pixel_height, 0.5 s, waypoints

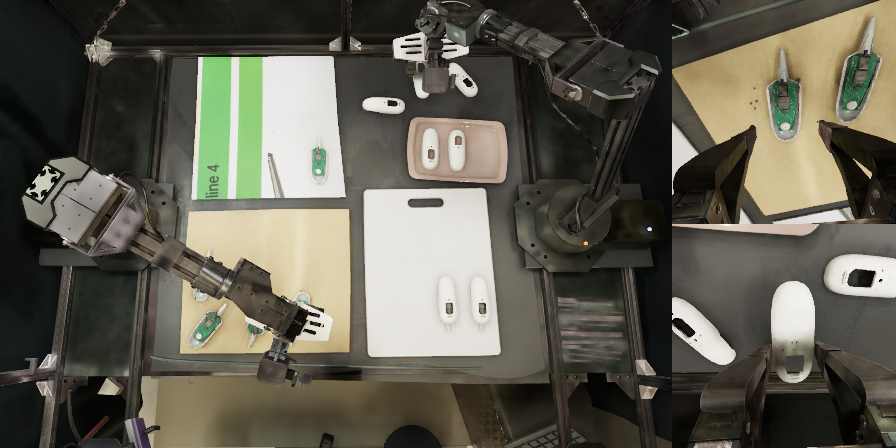R 192 927 561, 1 100 -2, -100 1 -4, 36. L -80 920 22, 0 100 0, -98 0 22, 55. Camera 986, 0 98 22, 100 0 0

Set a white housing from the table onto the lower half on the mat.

R360127075501502502494 L296316066500500500501
